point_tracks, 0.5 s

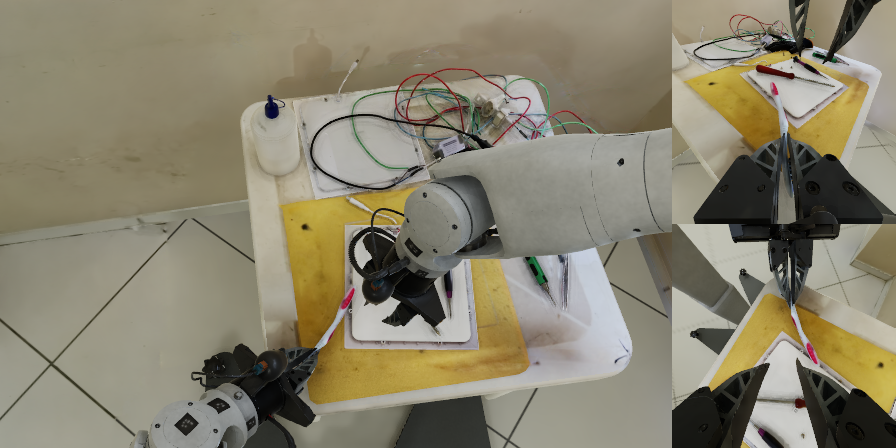R 61 126 752, -27 57 78, -60 -73 33, 39. L -34 197 787, 57 -26 78, 74 56 -36, 7. Camera 846, 0 -40 -92
0: (408.9, 269.3, 0.659)
1: (390.1, 325.9, 0.743)
2: (365.2, 294.3, 0.762)
10: (260.3, 391.6, 0.694)
11: (320.3, 357.4, 0.782)
12: (307.6, 346.0, 0.792)

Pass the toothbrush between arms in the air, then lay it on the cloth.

0: (434.7, 265.7, 0.652)
1: (413.0, 323.4, 0.736)
2: (387.0, 291.1, 0.755)
10: (278.9, 419.3, 0.698)
11: (324.0, 367.9, 0.794)
12: (312.5, 363.3, 0.800)
